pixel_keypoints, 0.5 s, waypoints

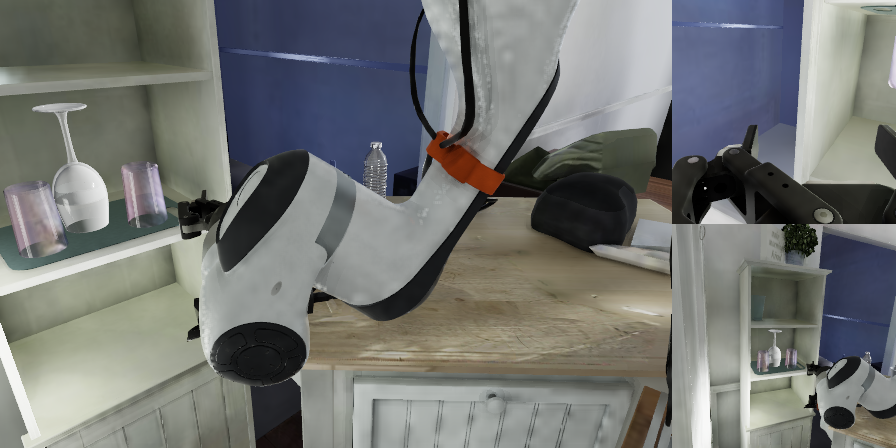R -137 -42 627, -23 -40 88, -97 10 -21, 85. Camera 496, 0 -92 -40

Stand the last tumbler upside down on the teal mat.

R409499499442445499369454503
